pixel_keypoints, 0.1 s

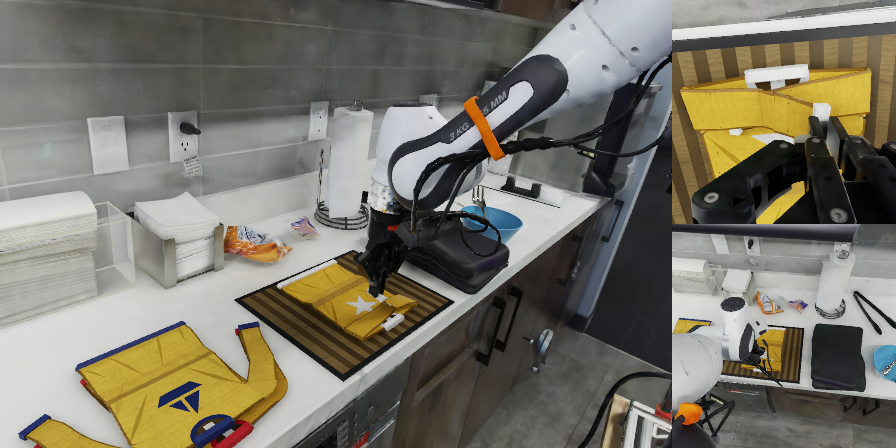R 77 122 863, -12 90 41, -75 19 -64, 10. Camera 538, 11 -91 -41

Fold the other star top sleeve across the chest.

R535542504530624499523629507
